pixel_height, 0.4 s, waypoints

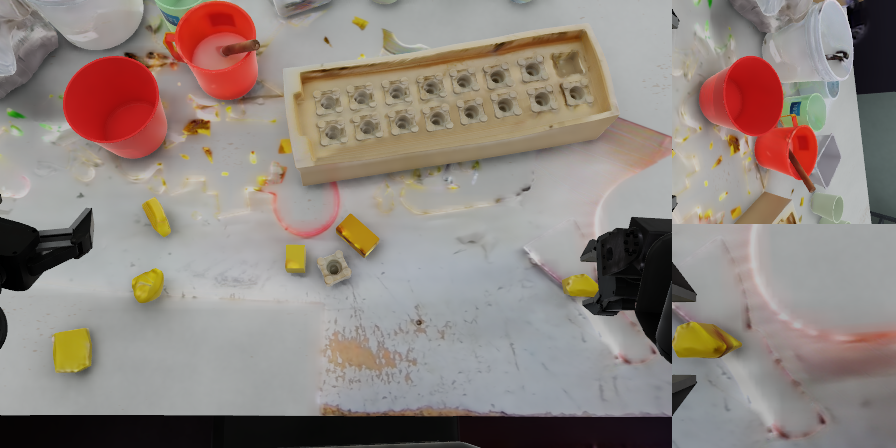R 345 783 131, 0 100 0, -6 0 -100, 54. L -339 650 209, 19 57 80, 97 4 -25, 107. Camera 857, -1 97 26, 100 1 0

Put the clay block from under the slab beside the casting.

R590283061500500500501
